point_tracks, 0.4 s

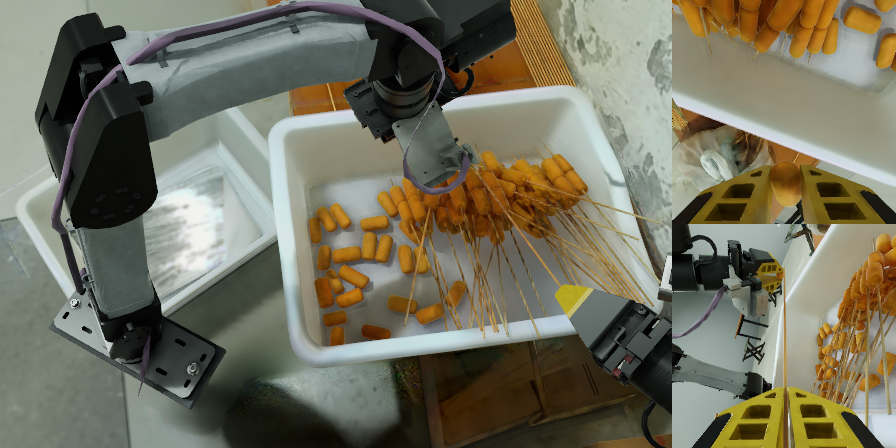R 228 72 637, -67 -57 47, 39 27 88, 2. L 73 -127 749, 8 8 99, -87 50 2, 16. Camera 802, 0 -43 -90
0: (682.0, 382.4, 0.580)
1: (568.2, 295.8, 0.627)
2: (570.0, 299.6, 0.646)
10: (401.8, 82.7, 0.630)
11: (385.7, 121.5, 0.749)
12: (412.7, 106.0, 0.748)

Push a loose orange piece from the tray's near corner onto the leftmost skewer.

0: (681.4, 381.9, 0.580)
1: (566.9, 296.4, 0.627)
2: (568.6, 299.8, 0.645)
10: (415.8, 77.6, 0.622)
11: (410.6, 113.1, 0.742)
12: (433.9, 96.8, 0.737)
